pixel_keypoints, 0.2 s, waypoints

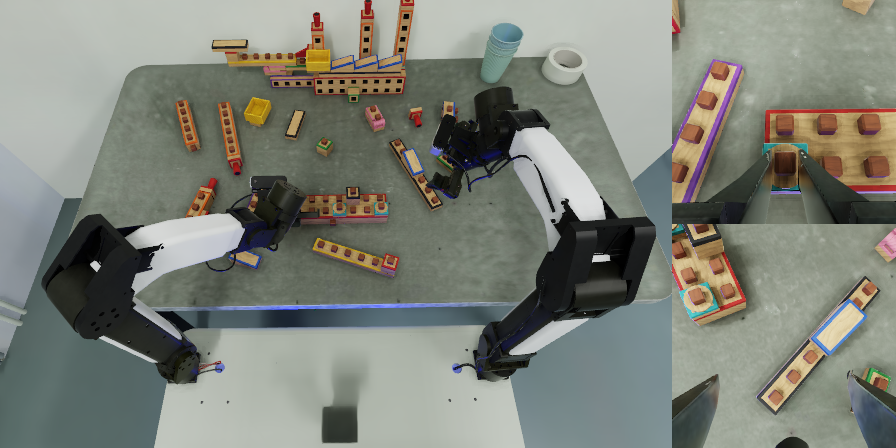R 213 -116 827, -38 14 92, 40 -87 30, 77. L -120 -37 888, -1 -27 96, 100 -2 0, 16. Camera 823, -1 -48 -88

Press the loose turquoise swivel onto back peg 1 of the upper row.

R641391531594429536612385524 L439497486458476488433477488
